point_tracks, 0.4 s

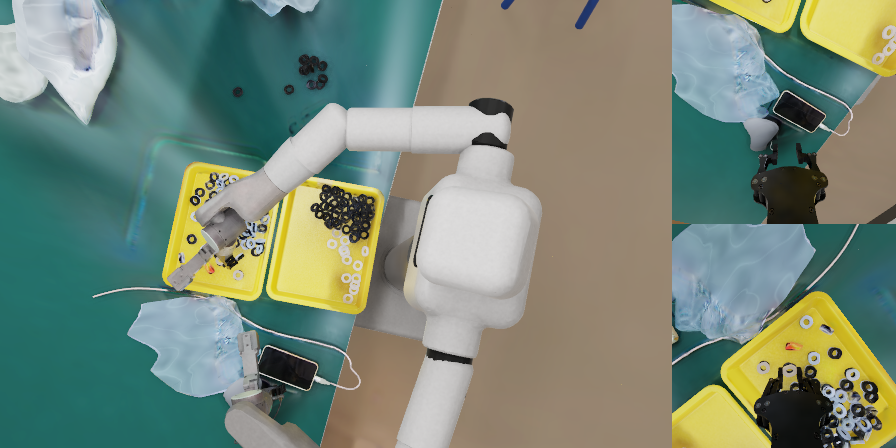R -292 89 1418, -22 31 93, -68 -73 8, 25. L -162 390 1297, -1 11 99, 98 -21 3, 34. Camera 1465, 0 -11 -99
0: (223.1, 246.0, 1.307)
1: (227.5, 265.3, 1.416)
2: (215.8, 252.2, 1.420)
10: (260.1, 401.5, 1.178)
11: (278.1, 388.4, 1.298)
12: (255.3, 393.5, 1.296)

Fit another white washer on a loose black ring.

0: (224.9, 247.0, 1.323)
1: (226.0, 262.3, 1.433)
2: (220.9, 256.6, 1.435)
10: (260.0, 401.5, 1.178)
11: (278.2, 388.3, 1.298)
12: (255.2, 393.5, 1.296)
